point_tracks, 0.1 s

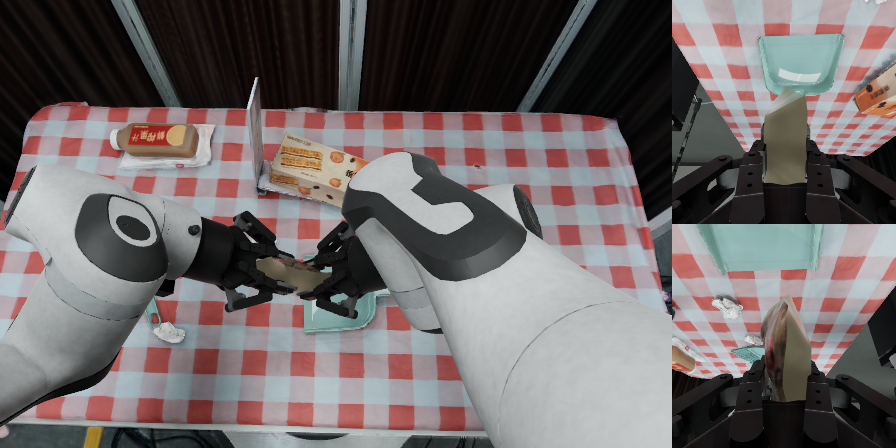R -37 81 732, -71 27 65, -1 92 -40, 28. L -72 68 701, 70 29 65, 1 -92 40, 28. Camera 872, 1 -40 -92
0: (373.6, 261.4, 0.654)
1: (310.5, 264.3, 0.741)
2: (309.5, 296.5, 0.722)
10: (208.1, 251.4, 0.623)
11: (284.6, 257.1, 0.711)
12: (282.9, 290.6, 0.691)

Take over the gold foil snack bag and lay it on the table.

0: (373.8, 261.3, 0.654)
1: (310.7, 263.3, 0.742)
2: (309.6, 297.3, 0.722)
10: (208.4, 251.5, 0.624)
11: (284.5, 257.3, 0.712)
12: (282.8, 290.8, 0.693)
